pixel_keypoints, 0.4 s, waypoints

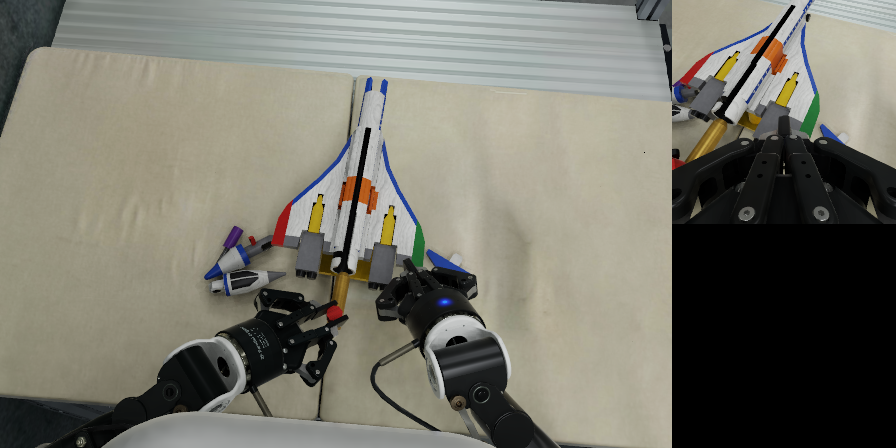R 95 59 822, -19 -40 90, 97 -23 10, 0. L -4 119 823, 70 -23 67, -56 -76 33, 21. Camera 962, 0 -40 -92

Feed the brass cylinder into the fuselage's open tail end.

R603641500 L427670507493612502502631511
